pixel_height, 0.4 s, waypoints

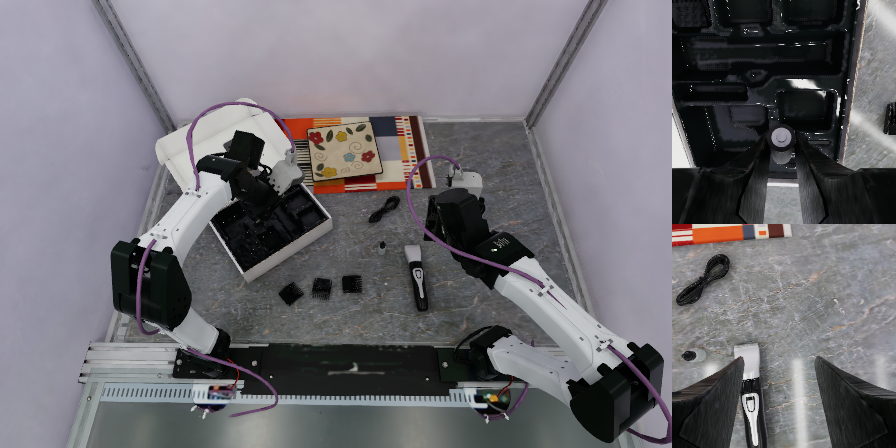R 219 766 436, 6 58 81, 100 0 -7, 58. L -197 811 495, 29 91 28, 56 8 -82, 18. Camera 944, -3 87 49, 100 3 0

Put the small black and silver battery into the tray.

R425262100506486518499 L237204111477493539482
